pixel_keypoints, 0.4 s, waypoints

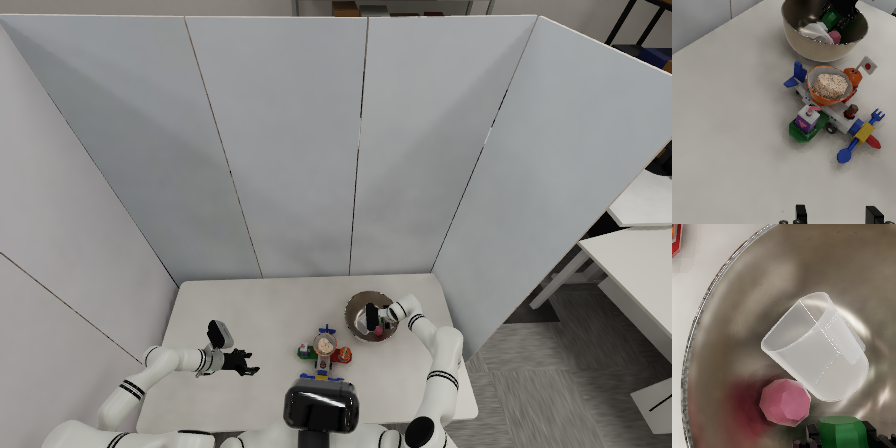R 198 384 1320, -4 36 93, -3 -93 36, 39. L -280 455 1063, 51 37 78, 58 52 -63, 53. Camera 1295, 1 -66 -75

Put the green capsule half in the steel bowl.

R554636500549649502548632498 L387704500421721497410691503
